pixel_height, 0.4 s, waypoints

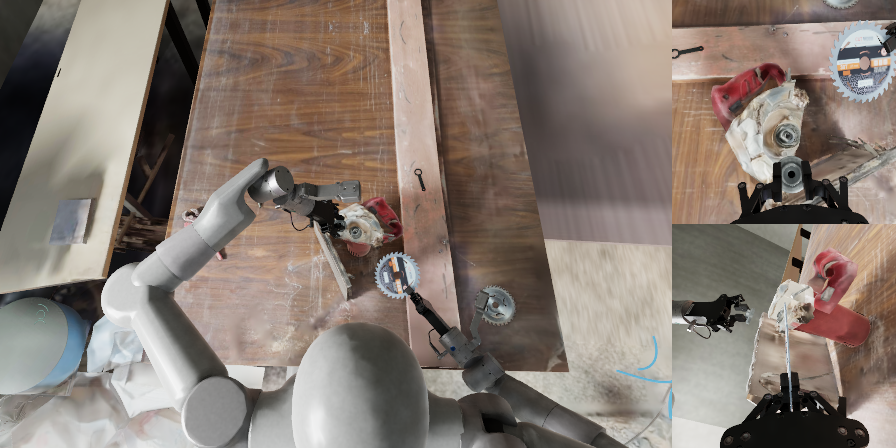R 191 1007 228, -62 1 79, 35 90 26, 1. L 7 931 390, 57 82 2, 3 0 -100, 20. Camera 1187, 0 92 38, 100 0 0

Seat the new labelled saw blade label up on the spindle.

R393284194474510538499 L339222256500500500491
